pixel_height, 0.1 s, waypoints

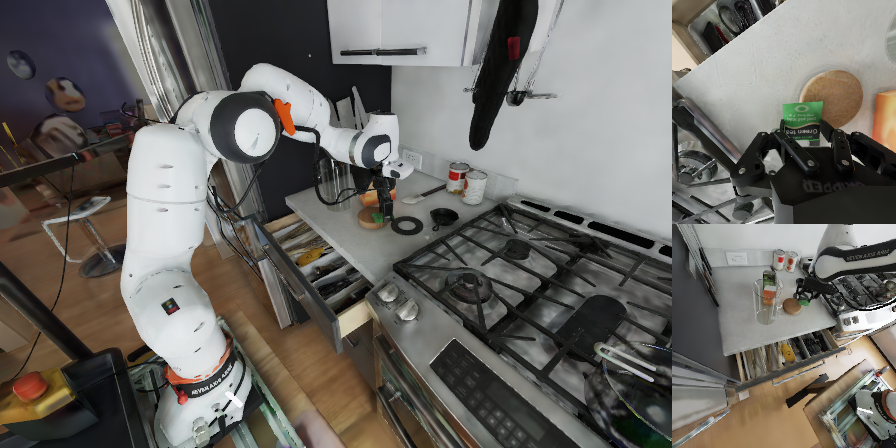R 117 535 802, 1 100 1, -6 -1 100, 64. Camera 593, -6 57 82, 100 10 0

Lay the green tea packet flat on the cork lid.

R375210056498477502461
